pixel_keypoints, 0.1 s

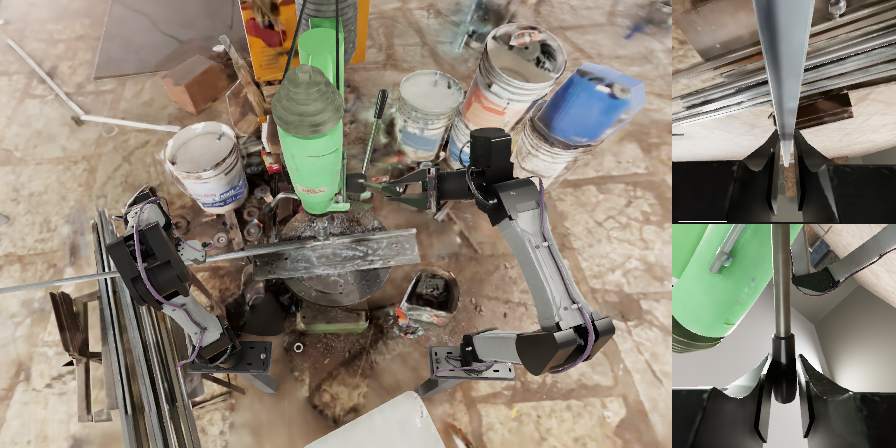R 104 -64 691, -96 2 27, 7 98 18, 22. L -515 118 1027, -26 62 74, 15 78 -60, 12. Camera 1000, -2 -51 -86

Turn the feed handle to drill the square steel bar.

R619445502552439505553461502 L319525507322563514323554506
